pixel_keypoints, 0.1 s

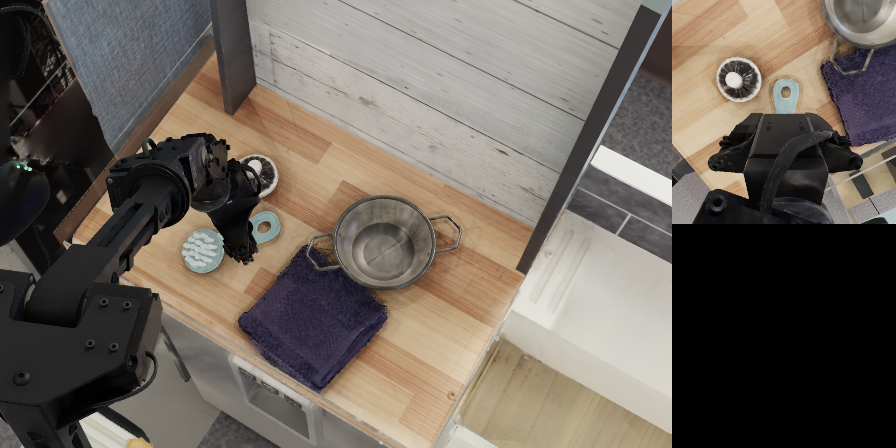R -97 2 891, 13 32 94, 46 82 -35, 43. Camera 849, 0 -41 -91

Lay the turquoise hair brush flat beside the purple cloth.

R365443516386475513411550514
